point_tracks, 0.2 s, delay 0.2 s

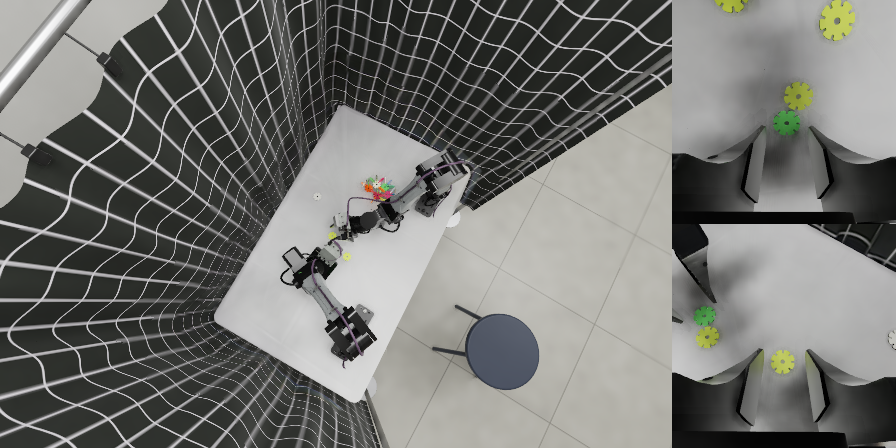R -9 33 1350, -92 23 31, -17 -97 20, 44. L -59 161 1347, 32 -18 93, 76 64 -14, 44. Camera 1385, 1 -21 -98
0: (364.3, 225.4, 1.312)
1: (335.0, 241.3, 1.343)
2: (332.0, 224.5, 1.356)
10: (307.3, 278.1, 1.235)
11: (326.6, 273.5, 1.342)
12: (313.6, 262.1, 1.351)

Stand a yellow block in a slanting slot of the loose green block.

0: (363.9, 228.4, 1.342)
1: (334.9, 243.2, 1.374)
2: (332.4, 226.6, 1.386)
10: (307.2, 278.7, 1.242)
11: (326.4, 274.2, 1.349)
12: (313.4, 262.8, 1.358)
